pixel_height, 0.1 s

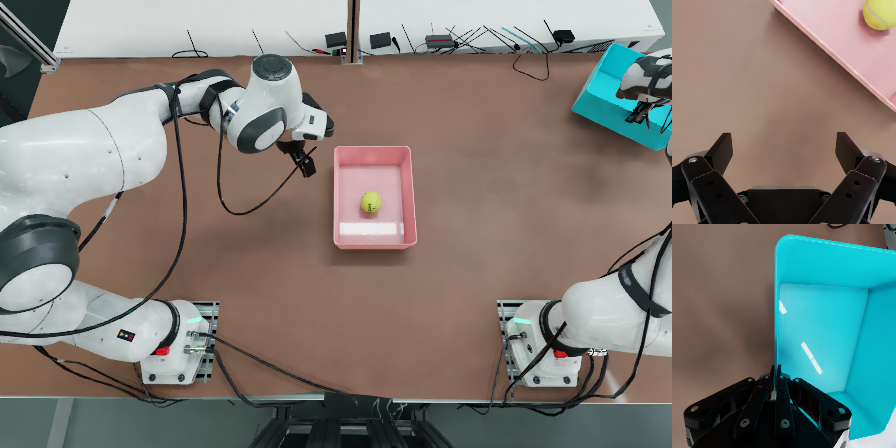R 915 928 652, 22 97 6, 55 -17 82, 6. L -121 825 446, 0 100 0, 61 0 -79, 88. Camera 1046, -2 95 31, 100 2 0

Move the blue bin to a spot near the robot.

R627134123500516501494 L297164221500500500500
